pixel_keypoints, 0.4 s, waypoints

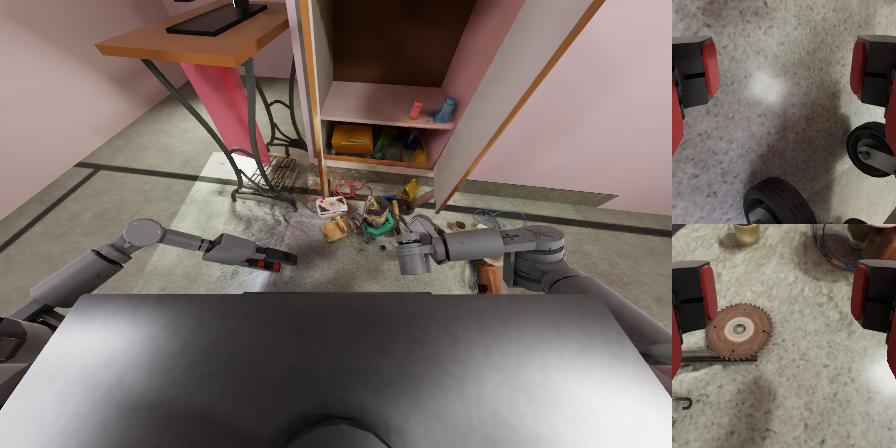R 499 79 850, 68 9 73, 42 77 -48, 106. L -219 173 808, 69 34 64, 73 -32 -61, 106. Base. Camera 931, 0 -54 -84

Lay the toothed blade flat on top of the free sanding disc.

R602525500 L423551500458556499442564500 B514513500
